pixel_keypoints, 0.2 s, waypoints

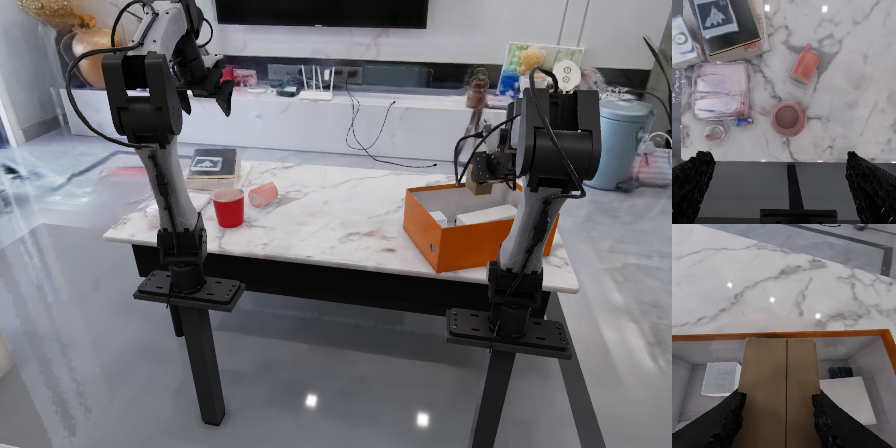R 336 -111 1103, -13 17 98, 98 -10 15, 34. L -290 -258 1074, 9 58 81, 98 10 -18, 94. Camera 602, 0 -87 -49

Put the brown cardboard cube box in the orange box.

R678423516643446513659444513 L355263500
